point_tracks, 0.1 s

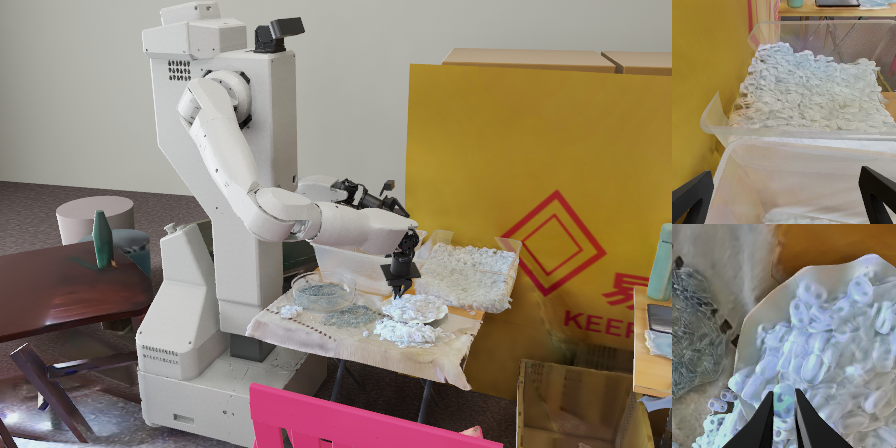R 175 204 1869, -6 82 57, 98 -6 20, 13. L 221 -13 2141, 88 45 -16, -33 33 -88, 89. Camera 902, 0 -94 -34
0: (401.8, 262.0, 1.801)
1: (391.3, 295.3, 1.866)
2: (402.2, 294.4, 1.873)
10: (370.7, 203.8, 2.160)
11: (399.1, 225.5, 2.093)
12: (406.9, 214.6, 2.189)

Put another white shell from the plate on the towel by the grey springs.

0: (399.7, 262.7, 1.795)
1: (390.0, 296.1, 1.860)
2: (399.0, 295.3, 1.865)
